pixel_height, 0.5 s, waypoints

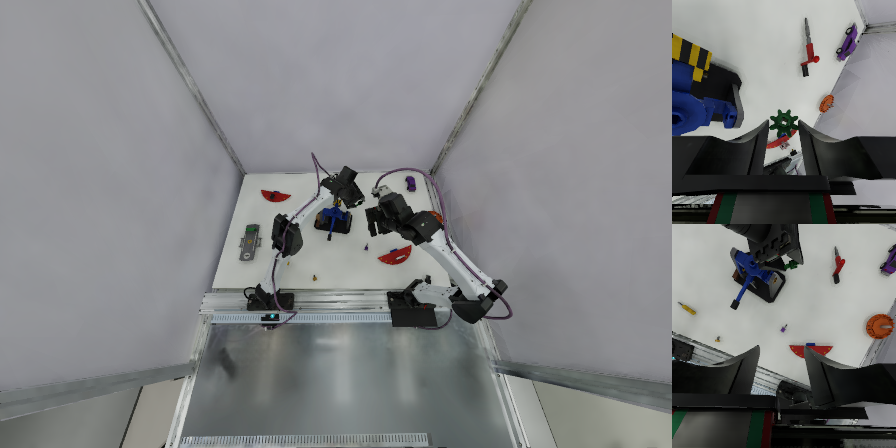R 146 693 383, -26 73 63, 93 3 36, 69. L 90 805 568, 41 80 44, 77 -56 31, 44. Camera 970, -2 87 49, 100 2 0

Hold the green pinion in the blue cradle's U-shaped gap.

R378224277500500500499 L351202186462462492456
